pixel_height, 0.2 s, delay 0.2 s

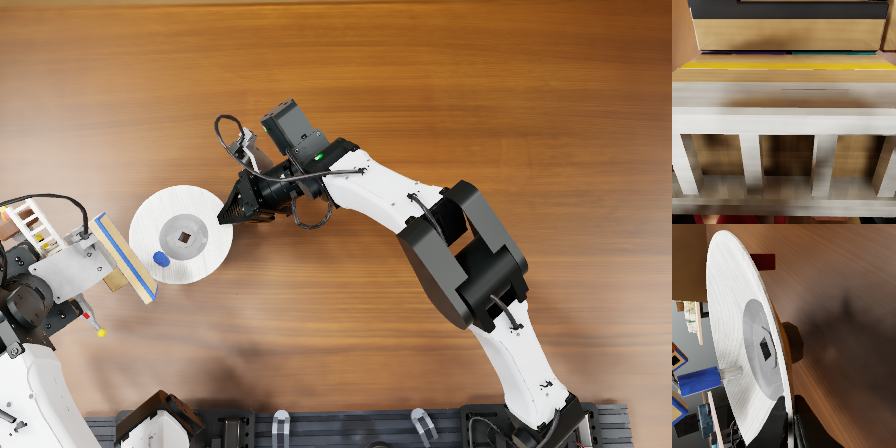R -172 835 281, -82 48 -30, 44 87 21, 4. L -376 708 153, -30 87 40, 50 50 -71, 63. Camera 903, 0 95 31, 100 0 0

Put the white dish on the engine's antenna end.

R269206100525486510496 L040282195500500500489
